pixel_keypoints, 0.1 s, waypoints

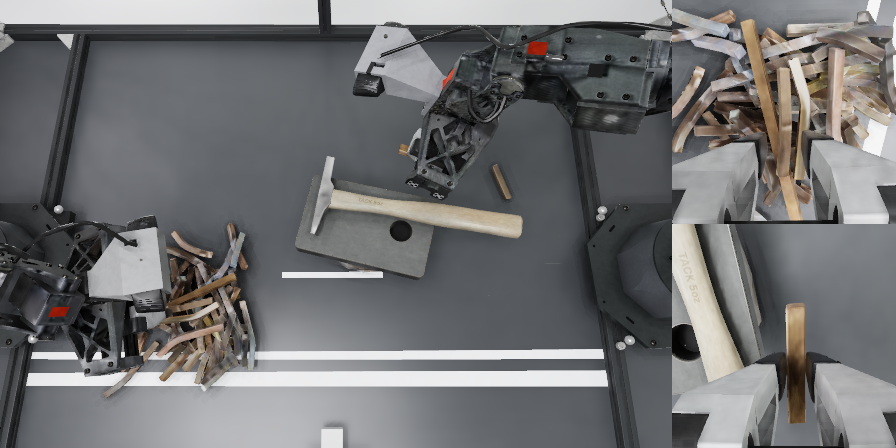R 111 -86 599, -16 22 96, 39 -88 26, 10. L -208 93 578, 35 20 91, 22 93 -29, 19. Camera 704, -1 -29 -96

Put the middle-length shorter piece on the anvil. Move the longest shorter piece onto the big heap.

R600393479564458485568437481 L245603495331641494327587497
